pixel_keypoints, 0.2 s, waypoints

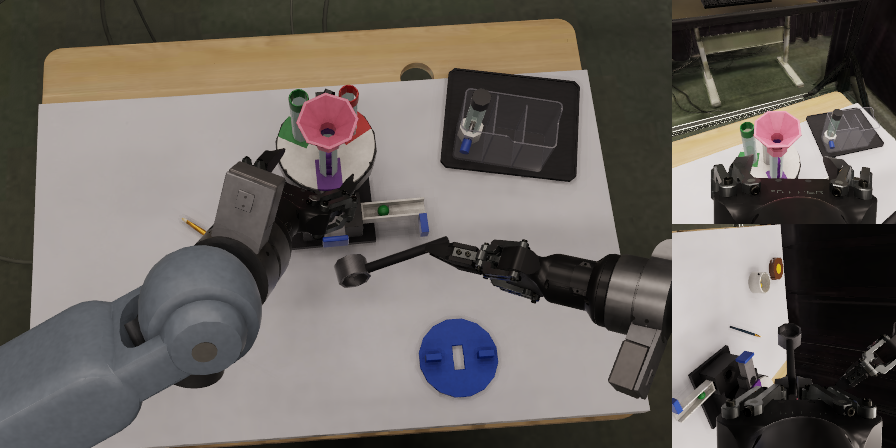R 107 29 931, -83 -18 52, -44 -35 -83, 10. L -21 -62 933, 29 -43 86, 93 35 -13, 77. Camera 1147, 0 -32 -95

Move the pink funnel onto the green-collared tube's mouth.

R708578500603546496596537505 L443461498523417500434370499
